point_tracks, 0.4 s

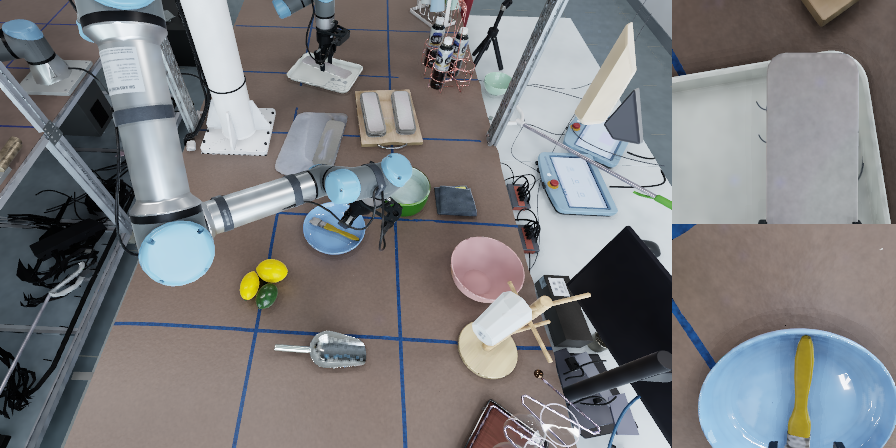R 28 -17 1107, -37 35 86, -47 72 -50, 40. L -43 -692 1603, 0 56 83, -54 69 -47, 57. Camera 1007, 0 -56 -83
0: (362.3, 202.3, 1.004)
1: (349.8, 211.3, 1.122)
2: (340.6, 225.6, 1.092)
10: (325.6, 38.7, 1.504)
11: (321.3, 69.9, 1.585)
12: (331.0, 61.3, 1.621)

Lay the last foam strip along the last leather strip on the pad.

0: (362.7, 198.6, 0.989)
1: (349.7, 207.7, 1.108)
2: (340.4, 222.1, 1.078)
10: (329.9, 60.6, 1.409)
11: (322.2, 90.3, 1.499)
12: (338.4, 85.3, 1.517)
